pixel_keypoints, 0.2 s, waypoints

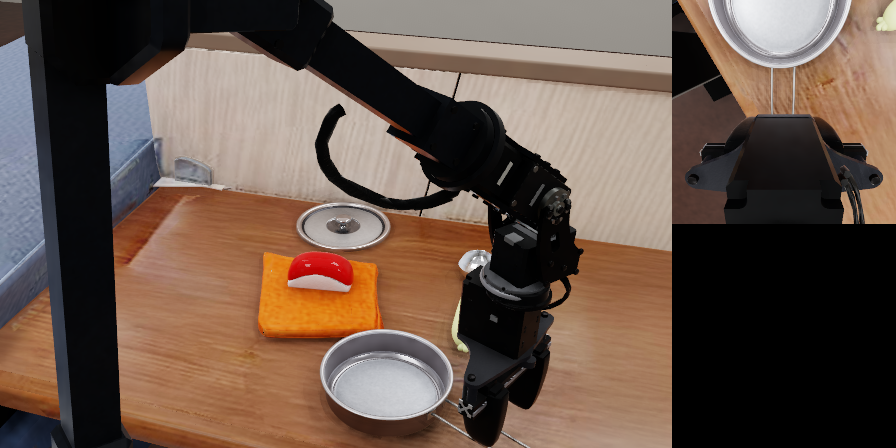R 117 130 511, -1 88 47, 68 -34 65, 44. Camera 419, 0 -87 -50

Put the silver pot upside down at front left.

R686564496638819495687743502
